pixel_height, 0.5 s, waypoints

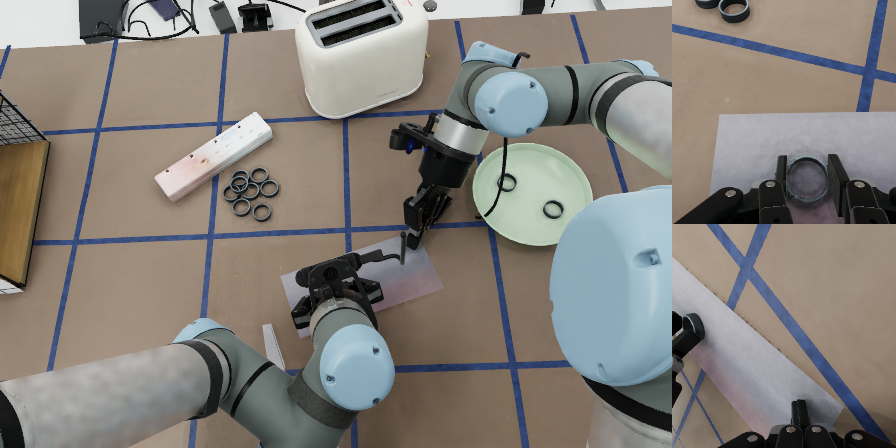R 80 797 339, -35 71 -62, 57 68 46, 0. L -56 790 258, -19 79 59, 95 0 31, 31. Camera 813, -5 90 42, 100 6 0

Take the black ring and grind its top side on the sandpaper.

R413241016500500500501 L327284046499500500469
